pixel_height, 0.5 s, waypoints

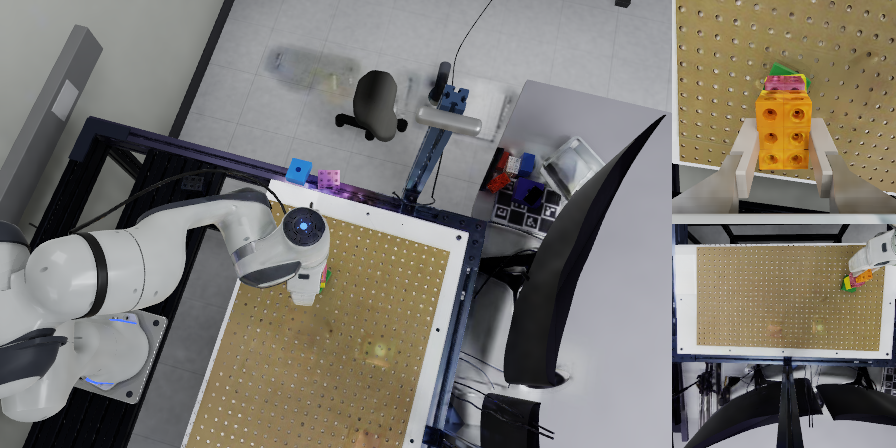R -63 1097 223, -3 100 0, -8 0 -100, 39. Camera 1236, 0 96 29, 100 0 0

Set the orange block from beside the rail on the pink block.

R313268134500501498461
